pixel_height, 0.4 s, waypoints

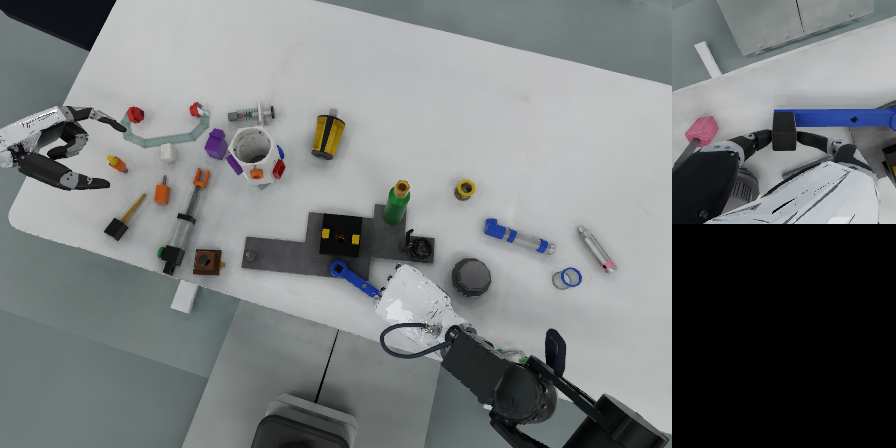R 87 716 65, 7 99 11, -82 -1 58, 19, tips -1 107 196, -2 159 204, -11 117 143, -31 122 144, -48 129 144. L -325 582 269, 93 34 -13, 12 6 99, 77, tips 25 82 197, 27 182 208, 31 119 145, 49 121 142, 66 128 140. Camera 760, -2 96 27, 100 2 0

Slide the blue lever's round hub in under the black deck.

R402303047500500500481t500500500 L110154177500500500498t500500500i500500500
